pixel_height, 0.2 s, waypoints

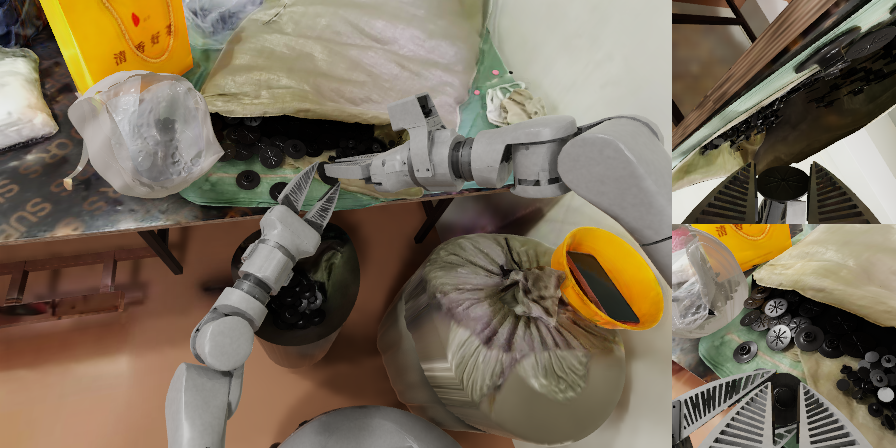R 50 501 398, -65 65 40, 70 29 65, 22. L 28 530 392, 42 3 91, -76 -54 37, 48. Camera 601, 9 87 48, 100 -10 0

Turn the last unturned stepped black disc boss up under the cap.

R338166103500500500499 L324178071500500500486
